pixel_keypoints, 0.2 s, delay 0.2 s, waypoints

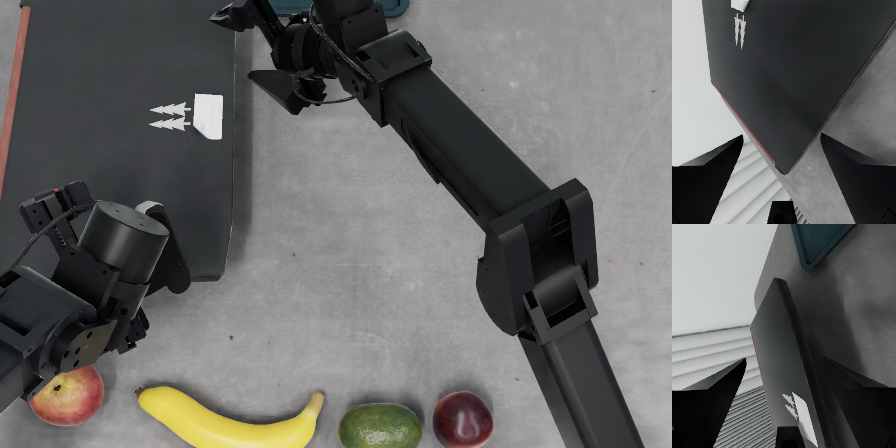R -116 -208 902, -79 -17 58, 40 58 71, 88. L -255 26 775, -31 -28 91, 29 88 37, 88. Camera 848, 1 -42 -91

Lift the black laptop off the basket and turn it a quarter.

R481265524382199515421297518 L260612536
